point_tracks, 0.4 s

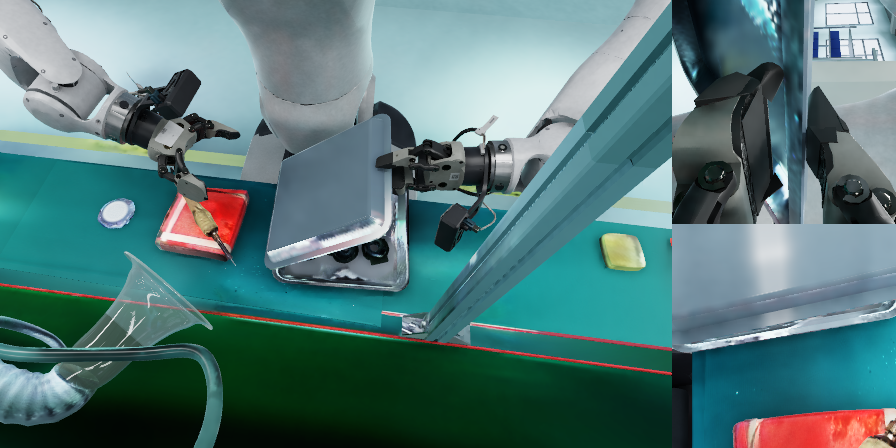R -177 -92 640, 88 41 24, -26 85 -46, 120. L 71 -85 596, -99 0 11, -9 -53 -84, 9. Camera 687, 0 -48 -88
0: (152.3, 132.5, 0.612)
1: (242.5, 134.5, 0.673)
2: (208.4, 202.6, 0.608)
10: (465.7, 165.7, 0.584)
11: (383.4, 160.7, 0.584)
12: (383.3, 173.2, 0.609)

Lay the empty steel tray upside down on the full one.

0: (152.3, 132.6, 0.612)
1: (242.5, 134.5, 0.673)
2: (208.4, 202.7, 0.608)
10: (469.4, 174.6, 0.584)
11: (387.1, 169.5, 0.589)
12: (386.8, 177.5, 0.606)
